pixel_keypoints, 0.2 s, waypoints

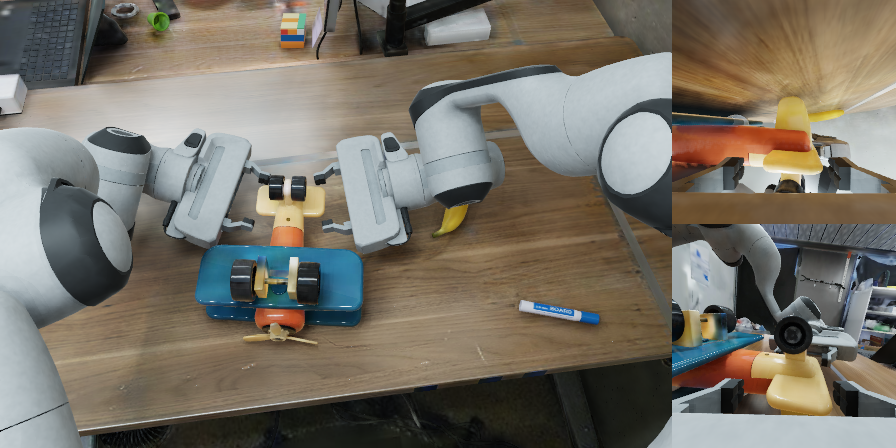R -18 -37 986, -97 21 6, -16 -87 46, 77. L -134 -39 1000, 96 28 2, 24 -86 45, 77. Camera 882, 0 -57 -82

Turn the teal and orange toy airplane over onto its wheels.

R553444512487504512480426513 L356437500434428500418502500
